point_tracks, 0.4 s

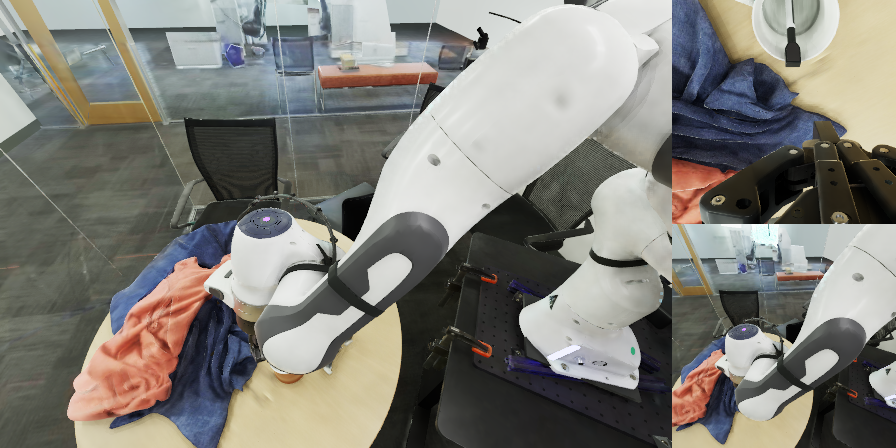R -168 257 565, -22 76 62, 40 65 -65, 0. Camera 805, 1 -71 -71
0: (257.9, 315.7, 0.491)
1: (254.9, 342.5, 0.572)
2: (256.9, 351.6, 0.559)

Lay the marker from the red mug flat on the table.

0: (263.7, 314.4, 0.507)
1: (255.9, 333.3, 0.599)
2: (262.5, 359.4, 0.560)
